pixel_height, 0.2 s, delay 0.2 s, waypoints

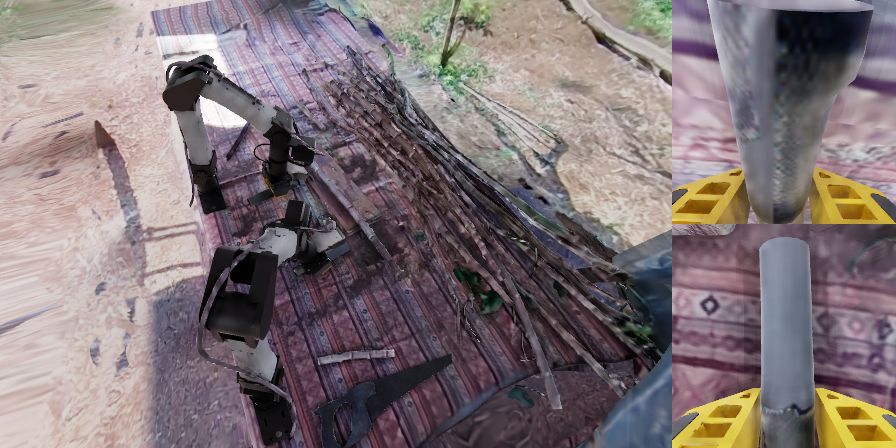R -41 854 458, 39 89 24, 53 -1 -85, 28. L -195 863 709, -20 97 -13, 52 -1 -85, 30. Camera 881, 0 83 56, 100 0 0

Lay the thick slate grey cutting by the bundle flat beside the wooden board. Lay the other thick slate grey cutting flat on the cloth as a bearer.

R322260023499500500472 L275191016500500501470
